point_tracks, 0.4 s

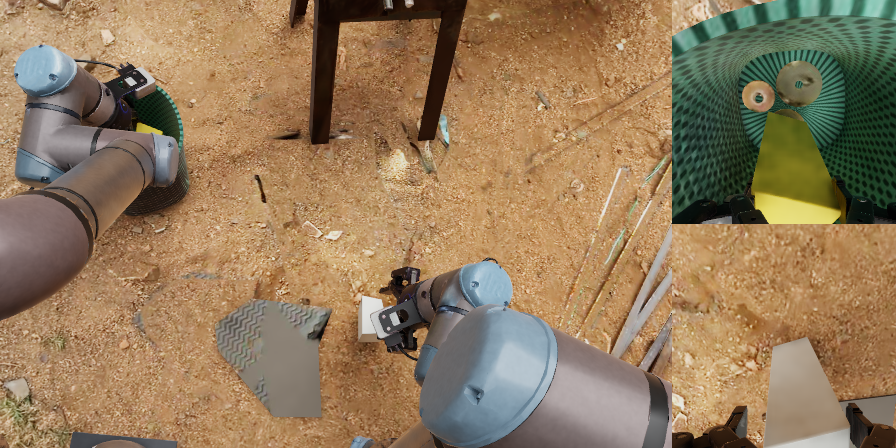R 87 168 1160, -42 25 87, -8 95 -32, 81. L -359 -155 1180, 18 19 97, -26 -94 24, 60. Camera 1307, 8 -27 -96
0: (418.3, 306.1, 1.056)
1: (385.0, 288.5, 1.176)
2: (381.7, 342.6, 1.145)
10: (110.7, 118.2, 1.064)
11: (140.0, 121.8, 1.189)
12: (148.1, 160.6, 1.170)

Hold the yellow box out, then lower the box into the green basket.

0: (421.7, 303.8, 1.028)
1: (387.2, 286.0, 1.149)
2: (383.8, 341.6, 1.117)
10: (105.9, 108.3, 1.027)
11: (138.8, 122.9, 1.148)
12: (142.9, 142.7, 1.139)
